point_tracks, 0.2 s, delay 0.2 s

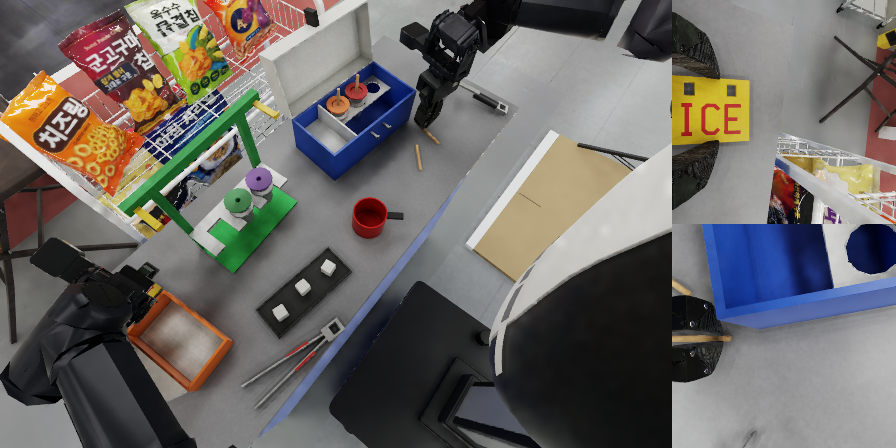R 227 -255 880, 0 42 91, 82 -52 24, 6. L -417 138 707, -40 14 90, 53 -77 36, 66. Camera 704, 0 -42 -91
0: (436.2, 89.0, 0.771)
1: (420.0, 127.6, 0.877)
2: (427.6, 123.1, 0.883)
10: (126.6, 292.4, 0.599)
11: (150.6, 273.2, 0.723)
12: (119.8, 308.0, 0.692)

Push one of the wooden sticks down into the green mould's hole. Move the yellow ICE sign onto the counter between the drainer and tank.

0: (440.3, 77.0, 0.737)
1: (423.5, 117.9, 0.844)
2: (429.6, 114.3, 0.849)
10: (111.9, 286.6, 0.557)
11: (132.6, 276.0, 0.674)
12: (115.1, 295.2, 0.657)
